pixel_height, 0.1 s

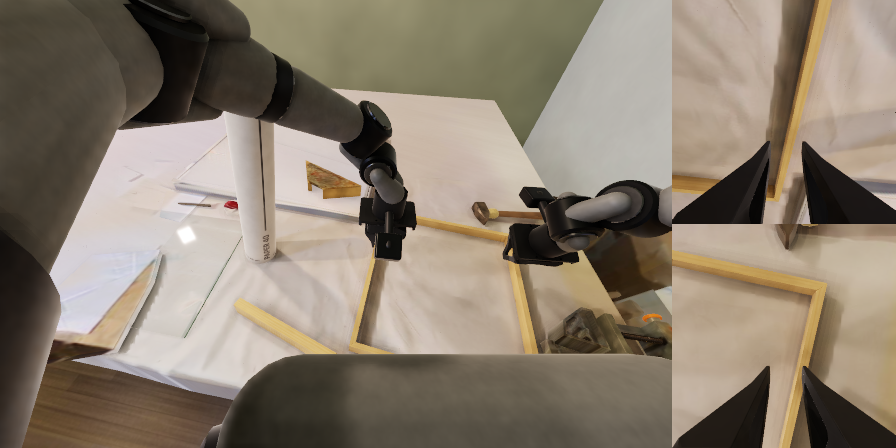R 371 440 345, 2 92 39, 100 1 -8, 29. L 97 428 367, 0 100 0, -99 0 12, 28. Base. Camera 495, 1 71 70, 100 -1 0

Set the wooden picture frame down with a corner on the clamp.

R518255059501506499501 L381239069500507500502
